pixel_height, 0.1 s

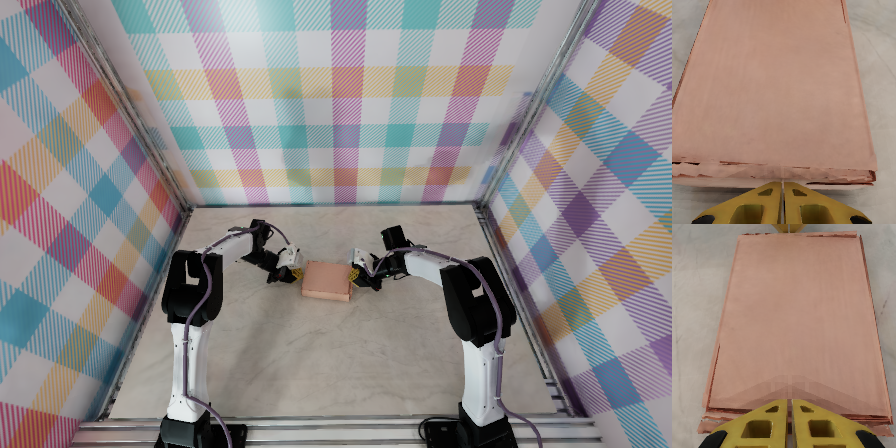R 43 805 457, -78 62 6, 8 1 100, 0. L -122 819 473, 77 63 -10, -11 -3 -99, 0. Camera 860, -1 77 64, 100 1 0

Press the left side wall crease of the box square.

R353280043499501498500 L299276041500500500500
